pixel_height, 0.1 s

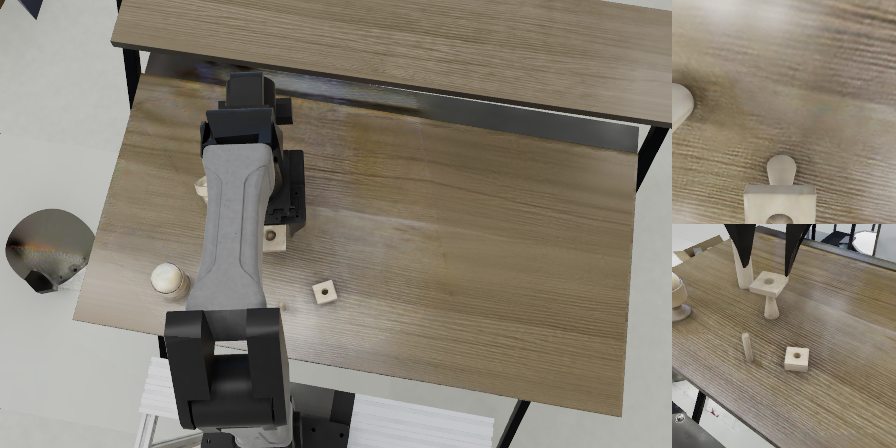R -94 872 218, 0 100 2, 100 0 5, 60. Camera 969, 0 97 26, 100 0 0

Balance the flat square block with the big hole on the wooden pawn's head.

R266243127497500500499
